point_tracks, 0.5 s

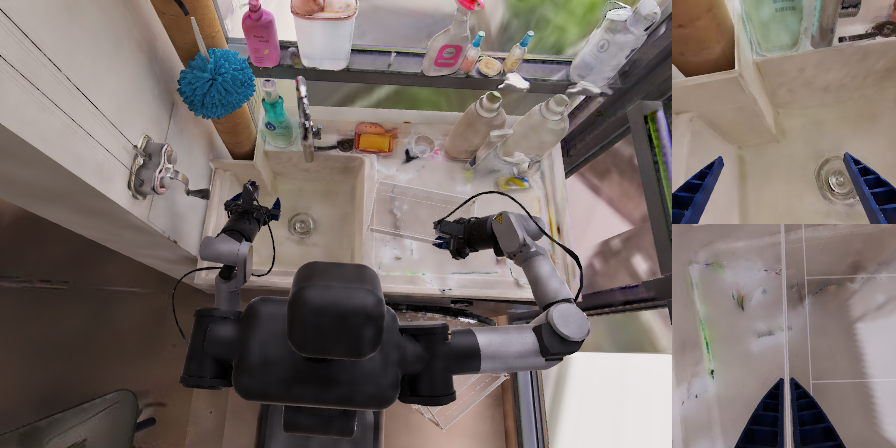R 313 59 1192, -49 18 85, 20 -93 31, 5. L -237 -80 1207, 14 -55 82, 98 19 -4, 102. Camera 1209, 2 -31 -95
0: (467.5, 237.5, 1.090)
1: (436.6, 247.0, 1.188)
2: (437.6, 239.4, 1.196)
10: (247.6, 219.3, 1.109)
11: (279.2, 202.2, 1.205)
12: (241.3, 194.7, 1.210)

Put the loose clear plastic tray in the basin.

0: (439.0, 233.2, 1.088)
1: (411.2, 243.3, 1.187)
2: (411.8, 237.2, 1.193)
